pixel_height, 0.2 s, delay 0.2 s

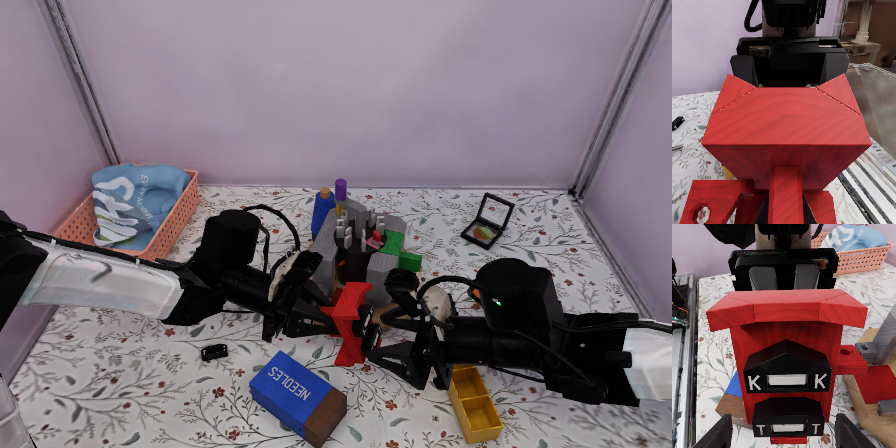R 60 497 349, -86 38 32, 36 2 93, 61. L 0 501 374, 93 15 -34, -35 0 -94, 14. Camera 679, 0 65 76, 100 0 0

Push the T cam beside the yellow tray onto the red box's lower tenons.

R408341185500501499501 L303284171484432527486
